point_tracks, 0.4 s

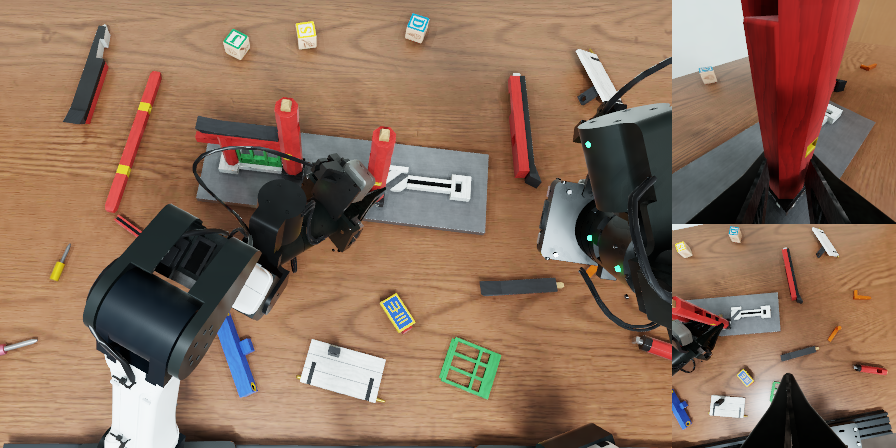R 229 -15 598, 6 -21 98, 99 14 -3, 0. L 50 -53 884, 76 -46 46, 61 75 -26, 28. Camera 885, 1 -33 -94
0: (626.0, 237.7, 0.481)
1: (566.6, 207.1, 0.598)
2: (587.7, 210.1, 0.597)
10: (305.1, 225.7, 0.829)
11: (382.6, 198.4, 0.877)
12: (361.2, 173.6, 0.890)

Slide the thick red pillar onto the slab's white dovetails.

0: (625.9, 237.6, 0.481)
1: (566.6, 207.1, 0.598)
2: (587.7, 210.1, 0.597)
10: (308.4, 227.2, 0.836)
11: (382.3, 196.7, 0.886)
12: (366.6, 178.5, 0.895)
